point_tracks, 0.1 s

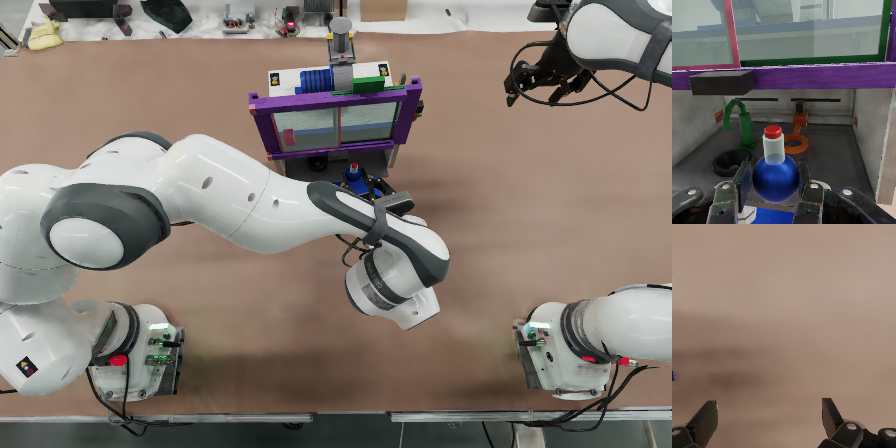R 413 -256 736, 0 35 94, 100 -2 0, 84. L 41 -109 791, -30 -80 53, 95 -28 13, 40. Camera 935, -1 -35 -94
0: (565.3, 58.5, 0.624)
1: (506.1, 103.9, 0.736)
2: (554.9, 103.0, 0.737)
10: (372.8, 217.3, 0.728)
11: (366.3, 172.6, 0.794)
12: (341.6, 179.4, 0.787)

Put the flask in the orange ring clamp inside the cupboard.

0: (565.2, 58.4, 0.624)
1: (506.0, 103.8, 0.736)
2: (554.8, 102.9, 0.737)
10: (373.3, 214.1, 0.727)
11: (356.5, 172.2, 0.791)
12: (348.2, 175.0, 0.788)
